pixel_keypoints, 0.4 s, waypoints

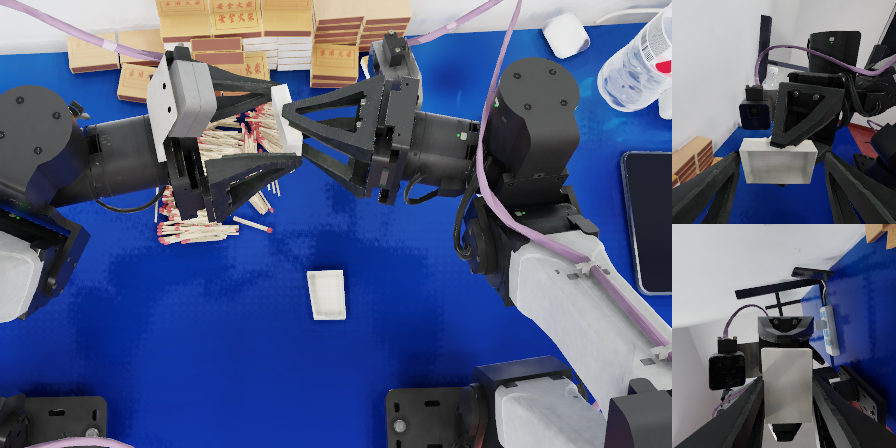R -30 -79 674, -98 -18 2, -6 41 91, 31. L -49 -78 670, 97 -21 15, 25 88 -40, 62. Camera 852, 10 -24 -97

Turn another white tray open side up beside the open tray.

R609393500463332504462375496 L292400504449405509431305498
